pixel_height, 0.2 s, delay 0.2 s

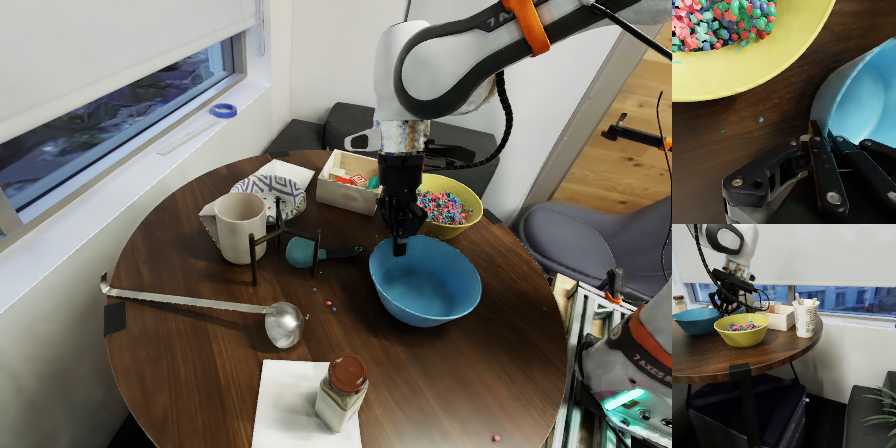R 162 415 431, 15 90 -40, 31 -43 -85, 4. Camera 459, 8 65 75, 99 -12 0

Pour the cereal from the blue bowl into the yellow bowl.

R398248044500500501544
